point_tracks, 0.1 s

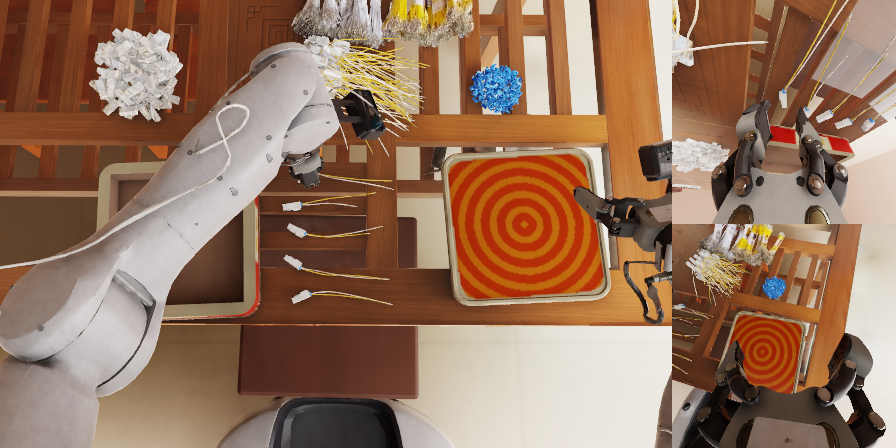R 364 -60 731, -20 -65 74, 97 -24 5, 121. L -49 -84 868, 0 21 98, 35 91 -20, 32. Camera 878, 0 -21 -98
0: (682.4, 239.9, 0.643)
1: (569.4, 190.2, 0.728)
2: (673.9, 163.7, 0.734)
10: (299.1, 140.5, 0.751)
11: (309.7, 184.3, 0.863)
12: (297.8, 153.4, 0.873)

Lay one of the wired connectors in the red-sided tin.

10: (300.7, 140.0, 0.751)
11: (310.8, 184.1, 0.862)
12: (299.1, 153.1, 0.873)
